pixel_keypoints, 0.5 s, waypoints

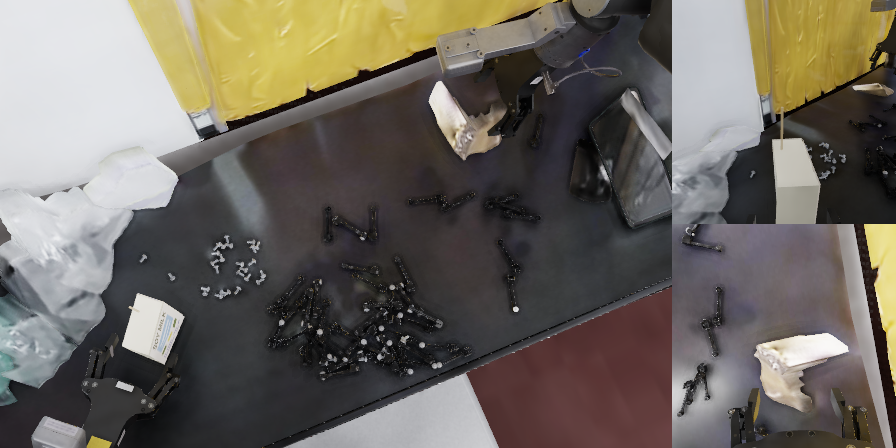R 202 -159 964, -29 30 91, -18 -95 26, 70. L -237 159 897, 28 -78 56, 95 30 -5, 70. Camera 965, 0 -26 -97

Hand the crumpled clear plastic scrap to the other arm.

R703249500661367499644270500 L253858487336737489263701489
